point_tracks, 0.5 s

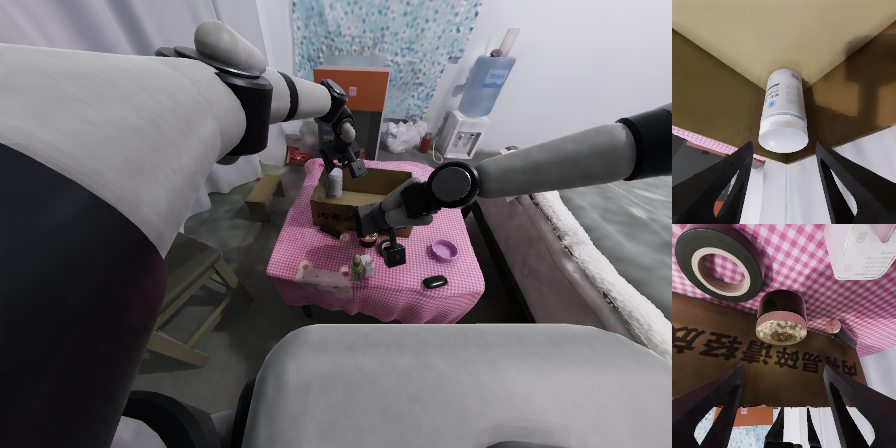R 90 -1 523, -15 18 97, -96 21 -18, 71. L 0 -183 652, -17 42 89, -85 40 -35, 57. Base. Camera 461, -1 -70 -72
0: (389.1, 213.1, 0.406)
1: (386.5, 220.0, 0.532)
2: (354.1, 227.3, 0.515)
10: (343.5, 138.2, 0.545)
11: (325.8, 171.4, 0.639)
12: (346.0, 164.3, 0.665)
base: (0.000, 0.000, 0.000)

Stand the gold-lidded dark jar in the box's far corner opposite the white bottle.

0: (387.5, 216.1, 0.414)
1: (385.1, 222.2, 0.539)
2: (353.1, 229.3, 0.522)
10: (334.4, 126.8, 0.483)
11: (315.8, 165.4, 0.576)
12: (338.8, 158.1, 0.604)
